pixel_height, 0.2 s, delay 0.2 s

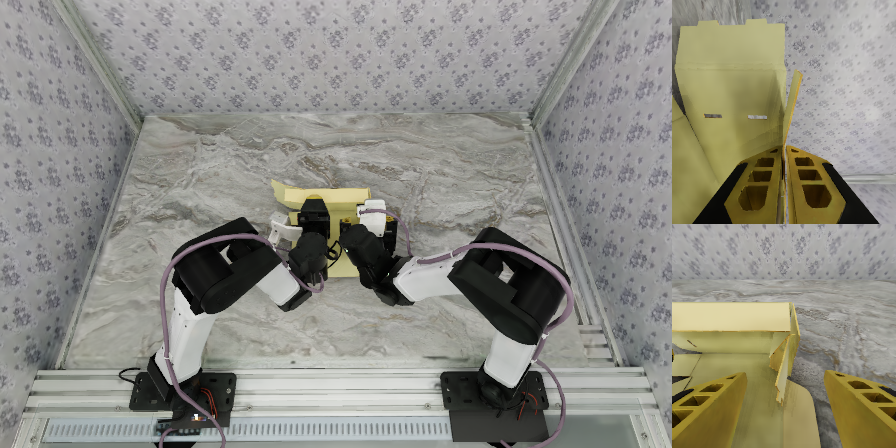R 64 784 464, -2 41 91, 100 -1 3, 69. L -54 749 501, -2 1 100, 1 -100 1, 1. Camera 855, -1 86 50, 100 1 0

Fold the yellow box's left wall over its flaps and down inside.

R367220072465499499501 L315200106500500500499
